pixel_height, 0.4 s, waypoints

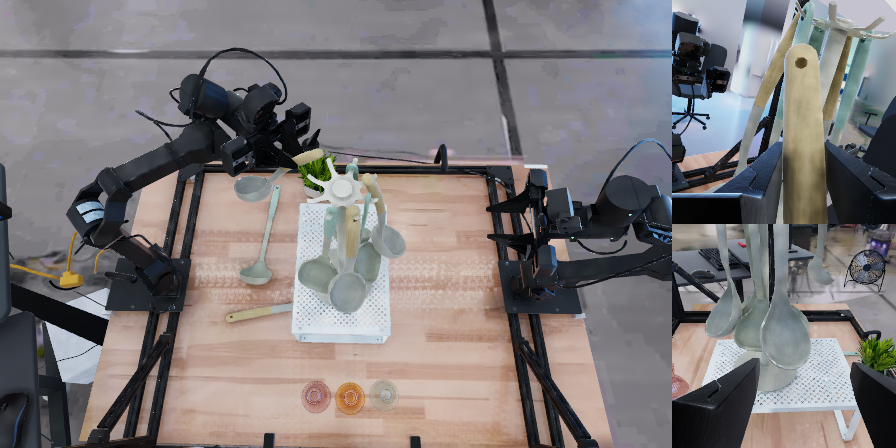R 270 651 300, -96 24 11, 12 0 99, 49. L -74 574 382, 73 -4 -68, -66 -25 -70, 21. Camera 1034, -1 91 42, 100 1 0

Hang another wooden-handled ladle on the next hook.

R494223382500500499501 L301140514486509503483
